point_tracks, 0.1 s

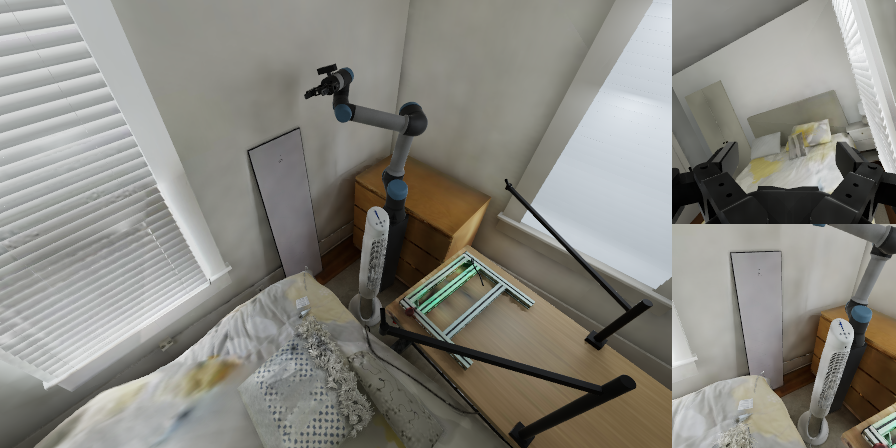R -92 -547 1322, -50 59 -64, -82 -7 57, 85. Camera 2120, 0 -70 -72
0: (328.8, 86.2, 1.398)
1: (324.2, 92.8, 1.292)
2: (304.9, 96.9, 1.352)

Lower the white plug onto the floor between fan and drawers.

0: (325.4, 100.8, 1.379)
1: (322.4, 108.3, 1.270)
2: (302.4, 113.3, 1.328)
